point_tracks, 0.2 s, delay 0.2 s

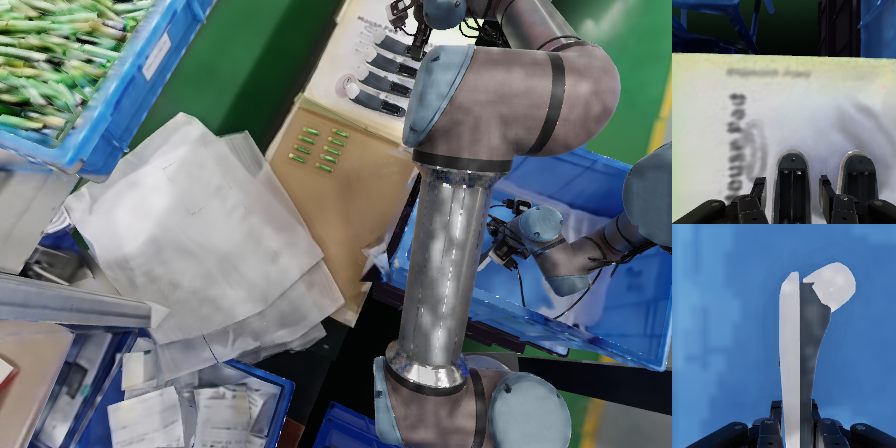R 466 53 1138, 11 18 98, -70 -69 21, 23. L 212 -443 1022, 1 28 96, -38 89 -26, 46. Camera 903, -1 -27 -96
0: (514.0, 236.4, 1.021)
1: (506.4, 247.9, 1.134)
2: (494.7, 237.4, 1.142)
10: (429.5, 12.6, 0.907)
11: (415.1, 59.9, 1.013)
12: (423.6, 39.7, 1.030)

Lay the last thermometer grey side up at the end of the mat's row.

0: (528.3, 227.6, 0.941)
1: (515.2, 237.9, 1.056)
2: (509.1, 232.6, 1.060)
10: (453.5, -10.0, 0.793)
11: (434.4, 45.9, 0.900)
12: (443.6, 23.6, 0.917)
